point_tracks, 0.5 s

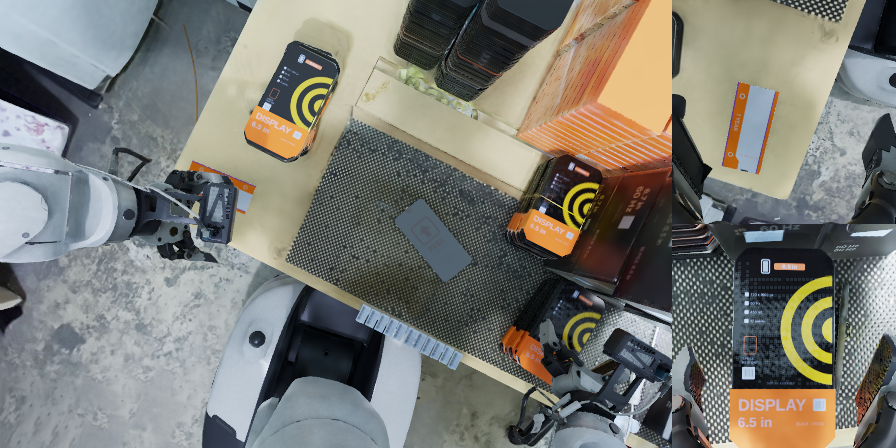R 385 185 608, 38 -55 74, 85 53 -4, 108. L -175 -7 570, 51 4 86, -13 99 3, 108. Camera 708, 0 3 -100
0: (584.6, 408.6, 0.519)
1: (541.9, 318.6, 0.611)
2: (612.0, 361.6, 0.605)
10: (143.6, 214.3, 0.466)
11: (213.7, 261.6, 0.572)
12: (224.3, 177.1, 0.568)

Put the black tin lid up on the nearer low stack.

done
